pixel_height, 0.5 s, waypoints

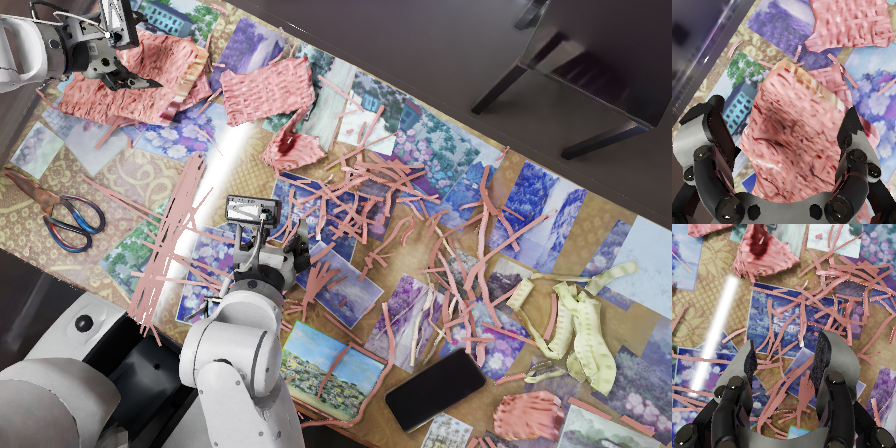R -78 730 28, 17 74 65, 99 -12 -12, 52. L -315 777 326, 65 70 29, 20 21 -96, 93. Camera 879, 0 100 5, 100 0 0

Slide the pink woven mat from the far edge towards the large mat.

R325269150497528507510 L190069097495490497514
